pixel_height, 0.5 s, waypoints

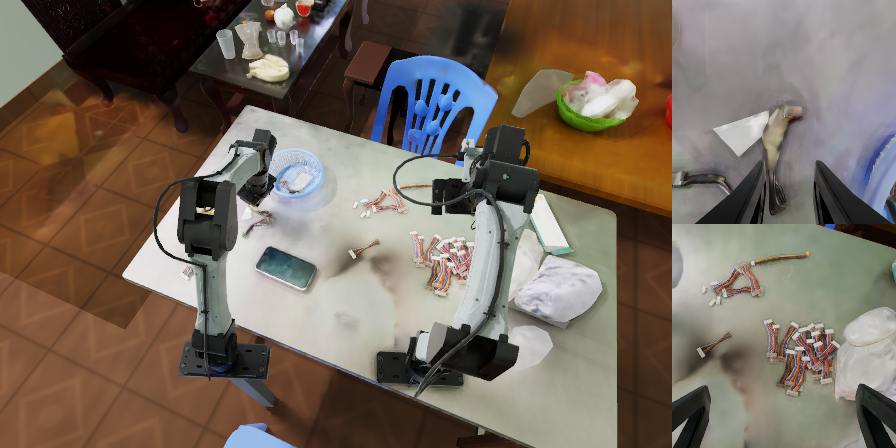R 262 645 448, 3 87 49, 100 -1 -6, 97. L -223 908 637, -20 97 17, 53 -4 85, 32. Camera 956, 1 85 52, 100 -1 0

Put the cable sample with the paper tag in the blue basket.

R461202312500500500501 L257209012492501501499
